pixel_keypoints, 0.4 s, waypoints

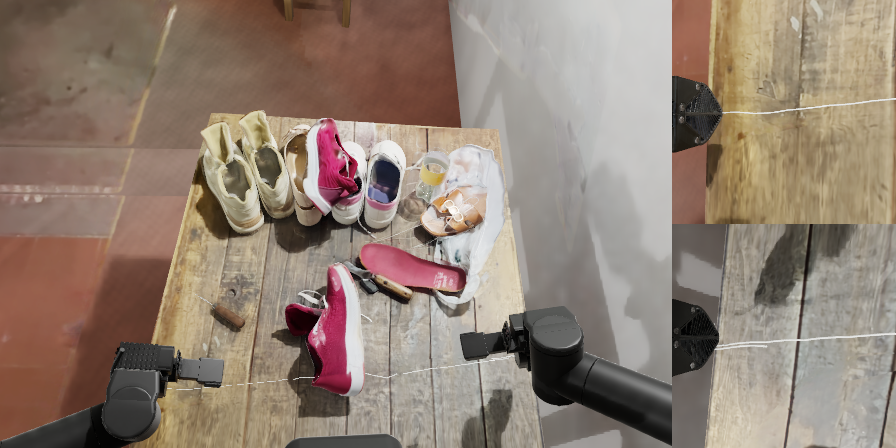R 387 275 1100, 21 44 87, -8 -88 47, 0. L -362 334 1074, -21 47 86, -1 88 -48, 0. Camera 1195, 1 -47 -88

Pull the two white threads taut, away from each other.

R697674501692699503689690500 L320724499324748501326737498
